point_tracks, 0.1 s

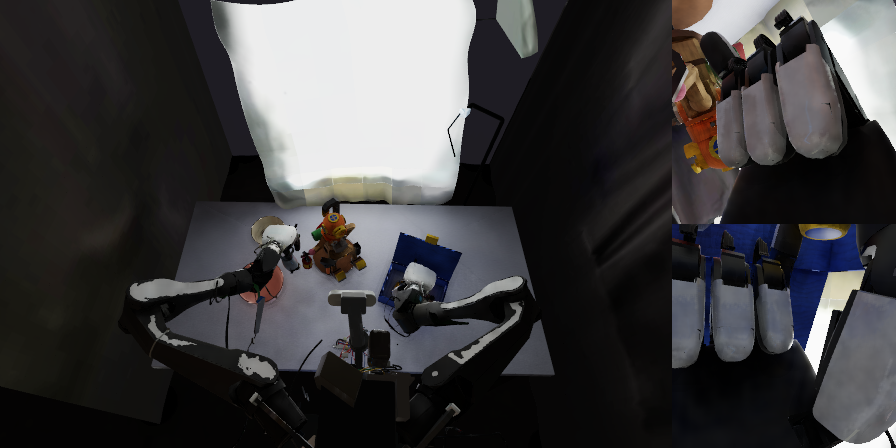R 213 203 1254, -48 8 87, -62 67 -41, 39, tips 33 106 76, 35 41 81, 22 77 10, 38 76 -3, 52 74 -17. L -123 102 1203, 66 39 64, -2 -85 53, 44, tips 32 -103 76, 33 -33 78, 21 -71 12, 36 -70 -1, 51 -70 -13. Camera 1200, -2 -53 -85
0: (427.5, 289.1, 1.150)
1: (406.9, 280.0, 1.266)
2: (396.8, 293.4, 1.242)
3: (0.033, 0.106, 0.076)
4: (0.035, 0.041, 0.081)
5: (0.022, 0.077, 0.010)
6: (0.038, 0.076, -0.003)
7: (0.052, 0.074, -0.017)
10: (266.3, 243.2, 1.126)
11: (296.7, 248.0, 1.219)
12: (296.1, 266.2, 1.186)
13: (0.032, -0.103, 0.076)
14: (0.033, -0.033, 0.078)
15: (0.021, -0.071, 0.012)
16: (0.036, -0.070, -0.001)
17: (0.051, -0.070, -0.013)

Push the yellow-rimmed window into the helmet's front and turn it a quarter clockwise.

0: (427.6, 288.9, 1.148)
1: (407.4, 279.3, 1.266)
2: (396.5, 293.7, 1.240)
10: (266.2, 243.2, 1.126)
11: (296.7, 247.2, 1.221)
12: (296.0, 267.0, 1.184)
14: (0.033, -0.034, 0.078)
